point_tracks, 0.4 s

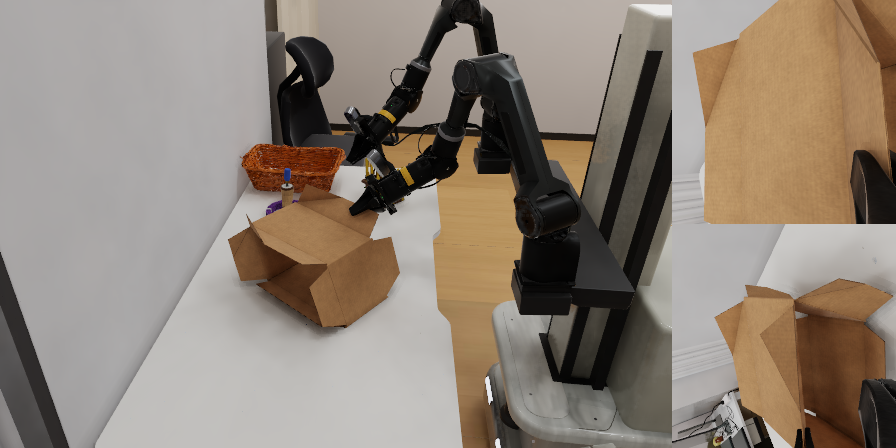R 41 -165 1404, -64 74 -19, 43 56 71, 0. L 43 -31 1264, -85 49 17, 42 45 79, 3. Camera 758, 0 -87 -49
0: (381.8, 125.4, 1.426)
1: (350.4, 156.4, 1.397)
2: (353.7, 161.4, 1.411)
10: (400.9, 183.7, 1.244)
11: (357.0, 212.7, 1.273)
12: (353.1, 207.9, 1.255)

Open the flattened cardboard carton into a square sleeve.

0: (381.8, 125.4, 1.426)
1: (350.5, 156.4, 1.397)
2: (353.8, 161.4, 1.411)
10: (414.1, 188.7, 1.225)
11: (369.2, 218.0, 1.254)
12: (365.9, 213.9, 1.238)
